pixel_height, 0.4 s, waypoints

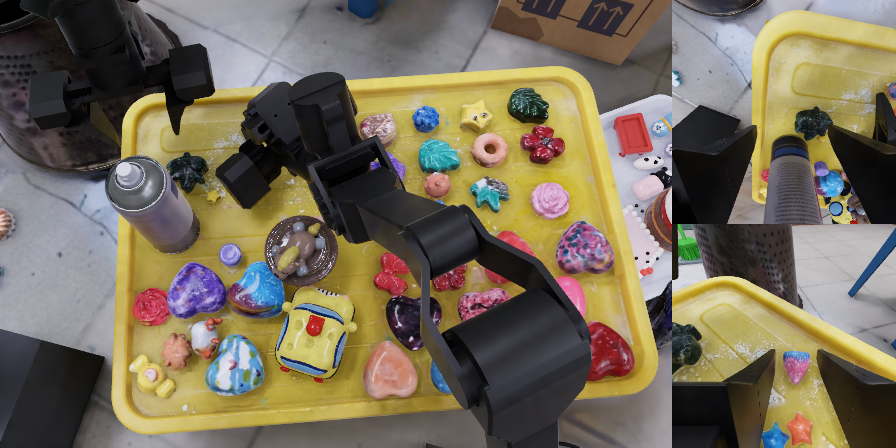R -96 665 354, -59 53 61, 72 -1 70, 36. L -220 608 313, 5 97 -25, 97 1 23, 65. Camera 679, 0 95 32, 100 0 0

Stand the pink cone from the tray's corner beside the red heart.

R259124012500500500479 L145133071500500500501
